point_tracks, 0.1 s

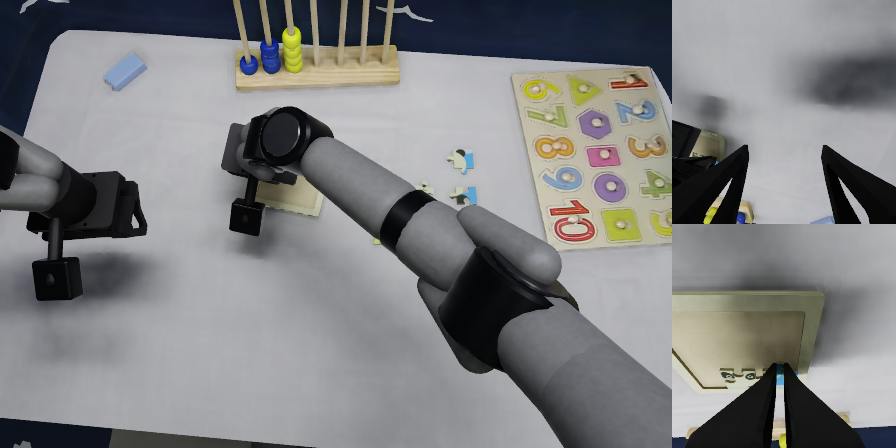R -94 -89 837, 5 5 100, -97 -22 6, 6. L -270 5 691, 18 34 92, -98 5 18, 60. Camera 777, -1 -33 -94
0: (258.1, 149.5, 0.717)
1: (281.6, 166.1, 0.836)
2: (264.7, 162.4, 0.838)
10: (55.0, 189.8, 0.580)
11: (88.3, 229.6, 0.698)
12: (147.5, 226.7, 0.684)

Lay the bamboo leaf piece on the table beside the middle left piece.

0: (260.2, 145.9, 0.713)
1: (282.1, 162.8, 0.832)
2: (268.5, 159.7, 0.833)
10: (54.9, 189.8, 0.580)
11: (88.3, 229.5, 0.698)
12: (147.5, 226.6, 0.684)
